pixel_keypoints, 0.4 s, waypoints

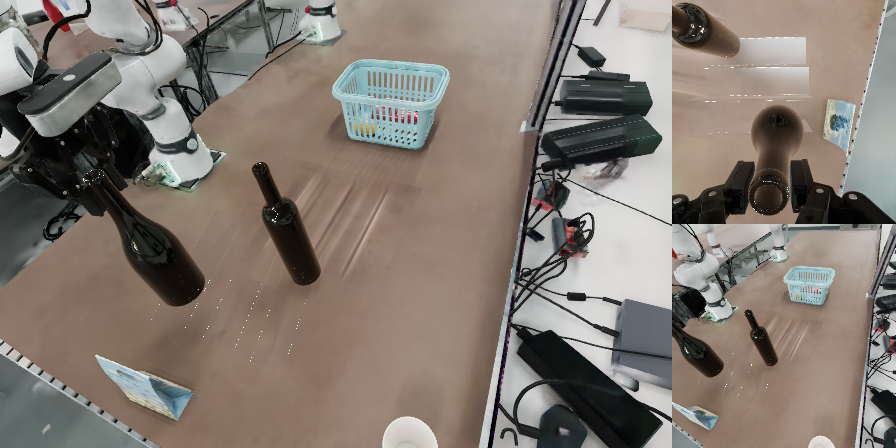R -333 -43 530, 12 65 75, -22 75 -62, 30. Camera 742, -11 -65 -75

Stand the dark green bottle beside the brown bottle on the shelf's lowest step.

R194321447264428441255443476
